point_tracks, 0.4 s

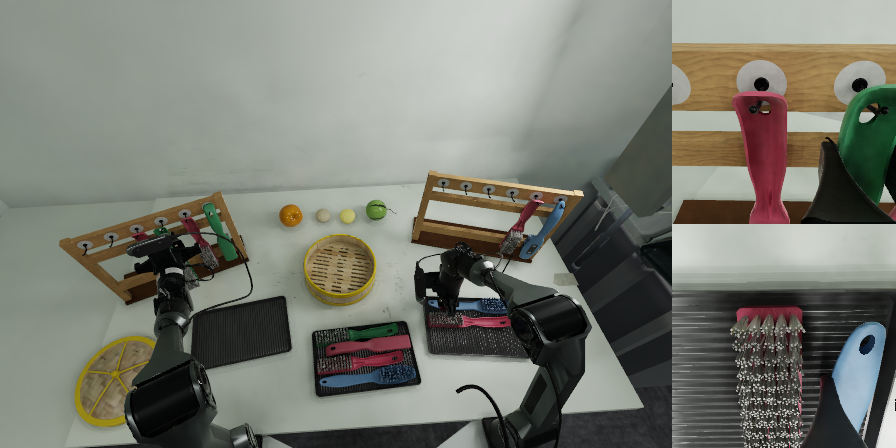R 303 217 952, 9 61 79, 5 -79 61, 35. L -423 38 838, -42 -58 70, 90 -33 27, 28. Camera 926, -2 -62 -79
0: (450.0, 280.3, 0.858)
1: (444.1, 309.7, 0.935)
2: (441.3, 291.6, 0.969)
10: (170.3, 272.0, 0.754)
11: (176.7, 236.1, 0.845)
12: (156.6, 242.8, 0.832)

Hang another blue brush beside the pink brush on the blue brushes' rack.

0: (449.2, 281.0, 0.863)
1: (443.1, 306.8, 0.947)
2: (441.4, 296.2, 0.967)
10: (171.3, 271.0, 0.762)
11: (174.3, 236.4, 0.850)
12: (161.1, 240.7, 0.841)
